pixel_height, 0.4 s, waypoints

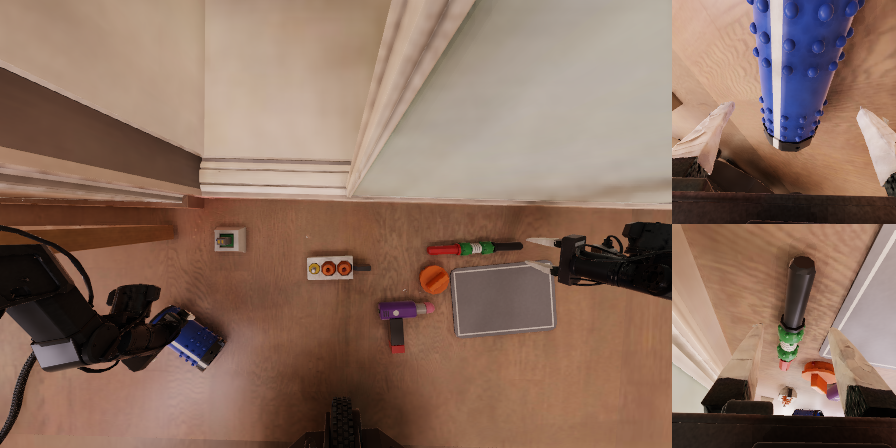R 510 522 -90, -32 94 12, 10 16 -98, 52. L -415 504 -306, -16 86 -48, 51 49 71, 99. Camera 605, 0 100 -3, 100 0 0

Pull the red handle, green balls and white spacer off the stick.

R507248024497506500501 L174337101500500500502
